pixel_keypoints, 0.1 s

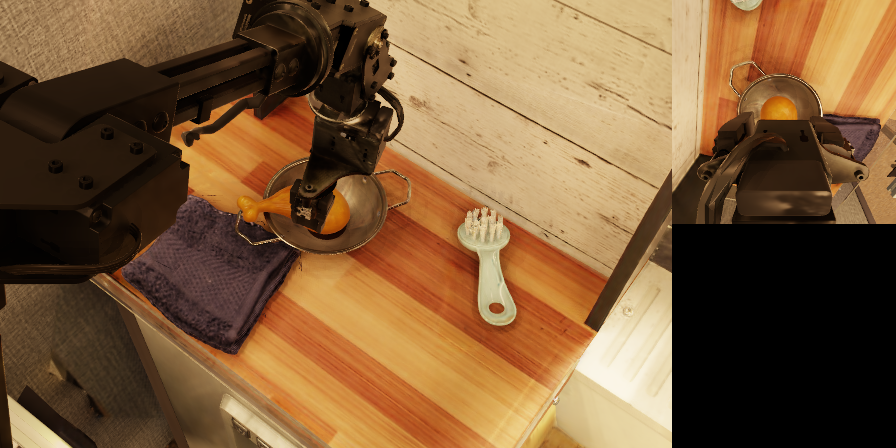R -9 -28 651, -9 53 84, -37 77 -53, 52. Camera 582, 0 -56 -83

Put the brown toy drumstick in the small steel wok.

R501232455507354462472457466
